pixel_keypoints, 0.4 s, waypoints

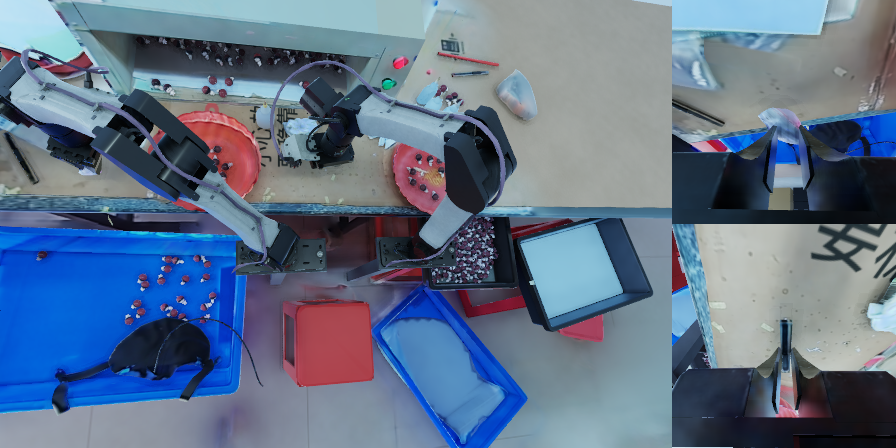R -2 -156 858, -30 26 92, -29 -94 17, 11. L -521 -124 728, -20 14 97, 94 29 16, 24. Camera 827, 19 -23 -95

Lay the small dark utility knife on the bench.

R512380532499417531496407528 L231390539267421531258417537
